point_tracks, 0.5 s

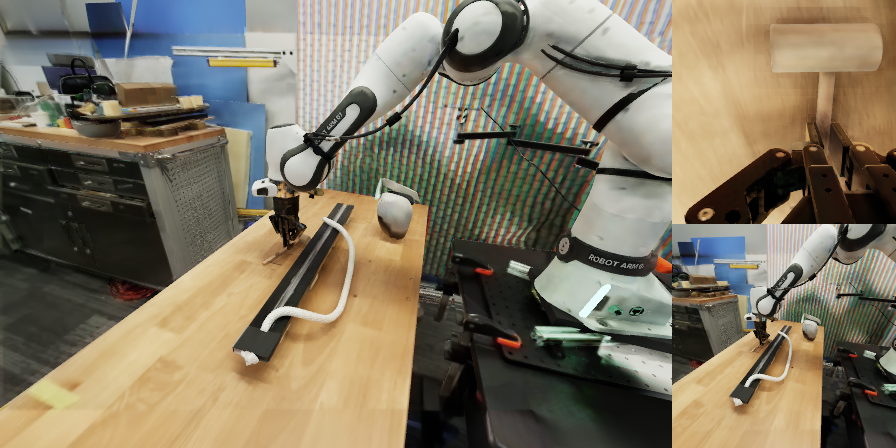R -146 62 828, -5 88 47, 82 30 -49, 9. Camera 432, 4 -88 -46
0: (286.8, 208.6, 0.772)
1: (284.9, 242.6, 0.835)
2: (291.9, 245.9, 0.821)

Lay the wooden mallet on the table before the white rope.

0: (285.4, 180.2, 0.733)
1: (285.0, 218.6, 0.794)
2: (290.0, 220.5, 0.784)
